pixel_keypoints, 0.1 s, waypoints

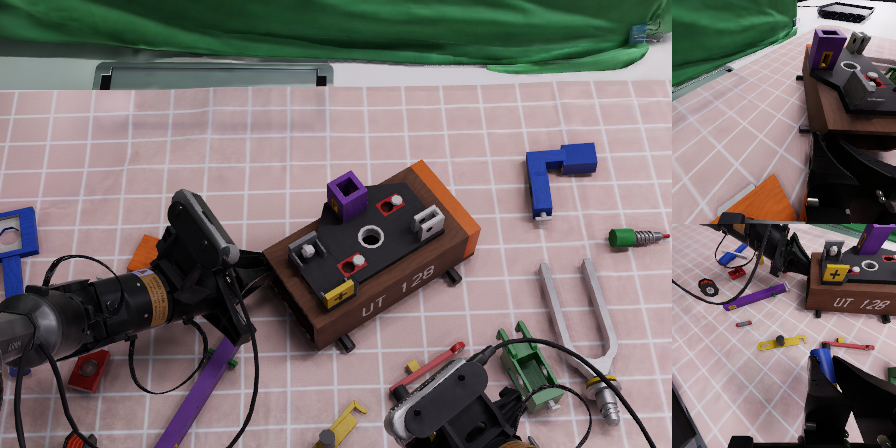R 70 184 797, -48 -8 88, 75 -55 36, 23. L -77 45 917, 71 -18 68, 57 71 -41, 7. Camera 861, 0 -49 -87

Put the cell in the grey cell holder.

R599760474511729480527708471 L330603500432574501422553498
